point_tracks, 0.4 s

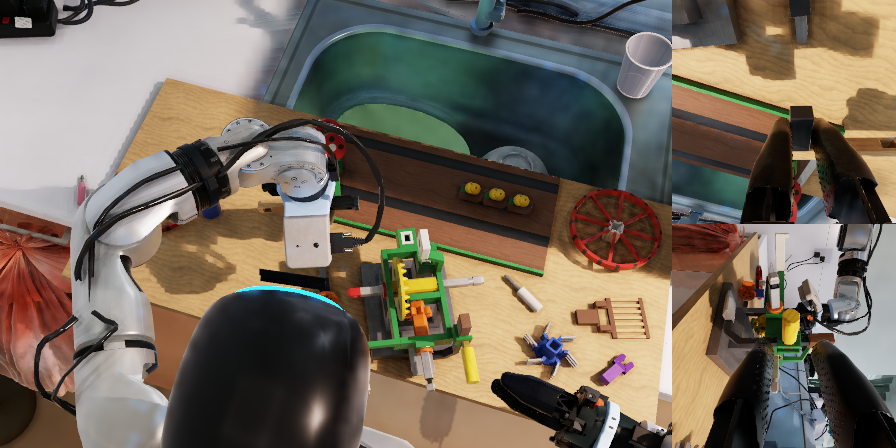R 179 169 767, -89 -39 21, -1 -46 -89, 27. L -21 -8 891, 11 35 93, -99 5 10, 14. Camera 860, 0 -47 -88
0: (620.4, 439.4, 0.742)
1: (503.6, 392.5, 0.789)
2: (512.5, 380.6, 0.746)
10: (303.8, 176.5, 0.780)
11: (304.9, 218.0, 0.893)
12: (332.5, 216.6, 0.889)

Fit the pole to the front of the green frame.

0: (620.2, 439.5, 0.742)
1: (503.4, 392.4, 0.789)
2: (512.5, 380.5, 0.746)
10: (291.8, 129.0, 0.786)
11: (334.8, 194.8, 0.875)
12: (348.6, 185.2, 0.873)
